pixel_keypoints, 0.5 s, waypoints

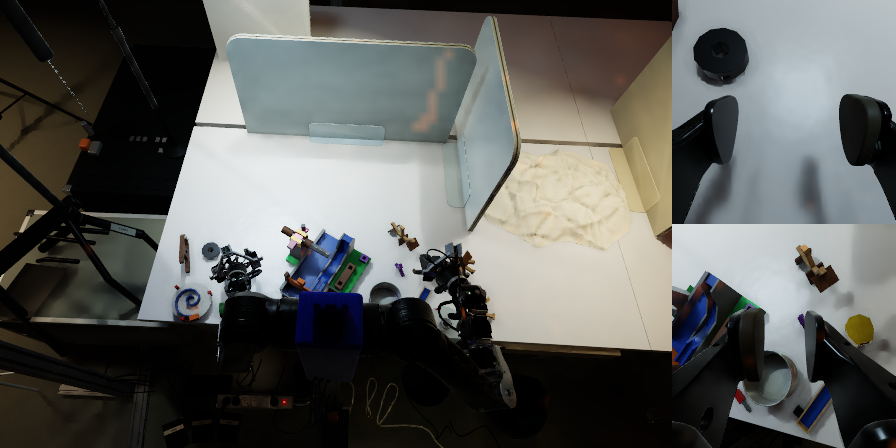R 258 98 1131, -28 -40 87, 94 10 34, 28. L -324 106 1305, -28 -37 89, 92 -36 14, 72. Camera 1278, 1 -48 -88

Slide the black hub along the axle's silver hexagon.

R615586500584552499601554501 L386558534393533538366558526
